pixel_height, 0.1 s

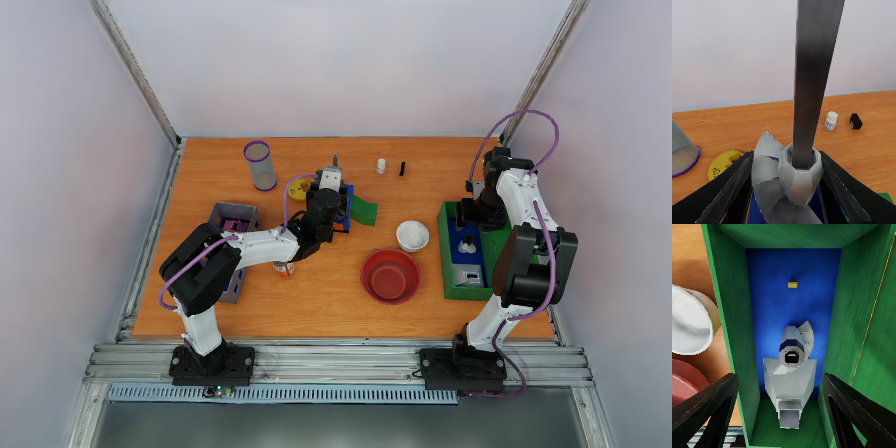R 344 836 479, -3 100 3, 100 4 -7, 63. L -20 776 583, 15 25 96, 99 2 -17, 46. Camera 966, -1 86 51, 100 1 0

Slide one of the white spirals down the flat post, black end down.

R476227136497499496499 L332184181500499500498
